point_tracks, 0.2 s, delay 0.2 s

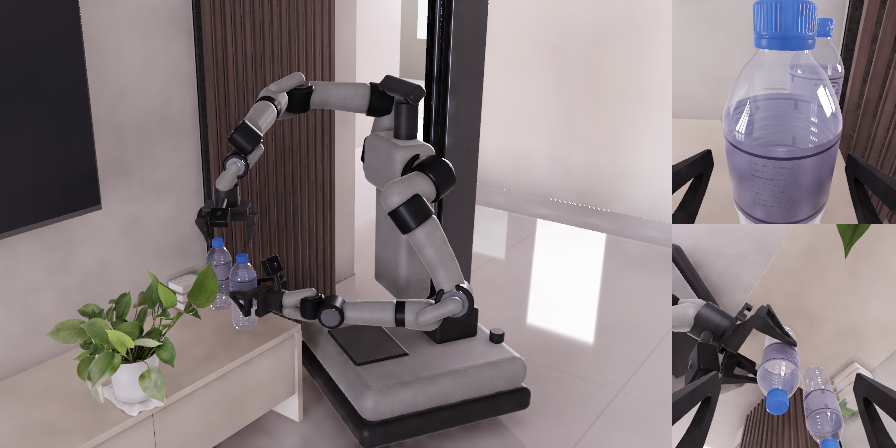R -248 41 1767, 0 94 34, -100 -2 5, 89. L -224 163 1908, -79 -21 58, 61 -27 74, 89. Base. Camera 913, 0 -94 -34
0: (226.1, 192.1, 1.726)
1: (252.2, 242.0, 1.765)
2: (205.3, 241.1, 1.770)
10: (282.4, 302.1, 1.838)
11: (261.4, 282.0, 1.948)
12: (230.7, 296.8, 1.867)
base: (0.000, 0.000, 0.000)

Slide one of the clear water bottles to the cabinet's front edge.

0: (225.5, 195.3, 1.717)
1: (251.7, 245.4, 1.756)
2: (204.6, 244.5, 1.761)
10: (278.9, 301.0, 1.845)
11: (258.1, 281.0, 1.954)
12: (227.4, 295.7, 1.873)
